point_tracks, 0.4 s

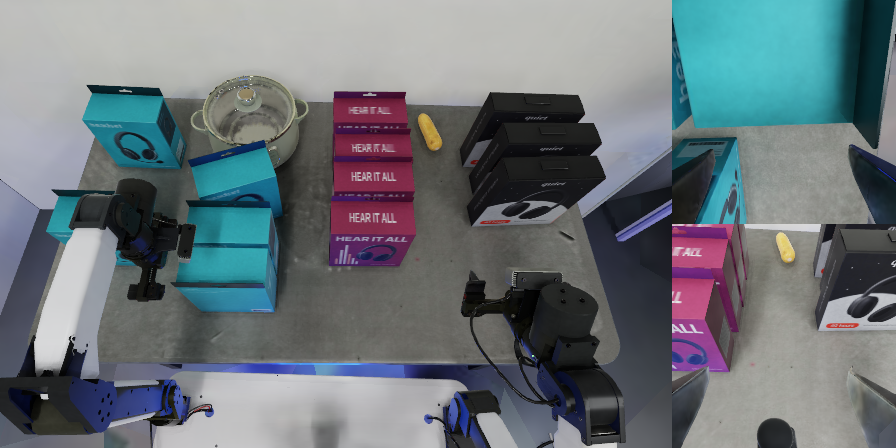R 274 90 669, -2 -44 90, 100 2 3, 88. L -339 89 787, -4 44 90, 0 90 -44, 87. Camera 945, 4 -44 -90
0: (532.2, 324.8, 0.561)
1: (467.5, 276.8, 0.667)
2: (530.5, 277.7, 0.671)
10: (140.3, 245.3, 0.679)
11: (159.3, 295.2, 0.764)
12: (169.7, 244.0, 0.810)

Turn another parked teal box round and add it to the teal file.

0: (532.3, 324.9, 0.561)
1: (467.4, 276.9, 0.667)
2: (530.5, 277.8, 0.671)
10: (151.8, 244.1, 0.680)
11: (170.2, 293.9, 0.765)
12: (179.0, 242.2, 0.811)
